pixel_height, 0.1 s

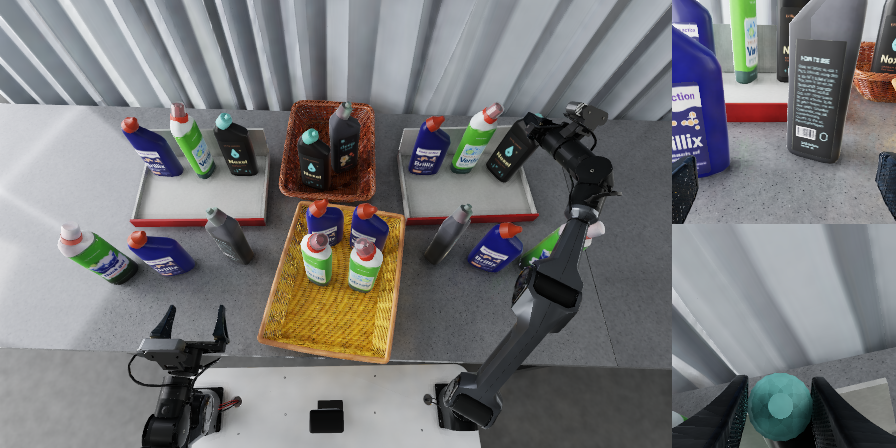R 476 698 613, -18 31 93, 90 42 3, 33. L -292 812 183, 2 11 99, 100 -2 -2, 100. Camera 926, 1 90 44, 100 -1 0

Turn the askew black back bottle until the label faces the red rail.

R538118248504497503524 L195310121498500500460
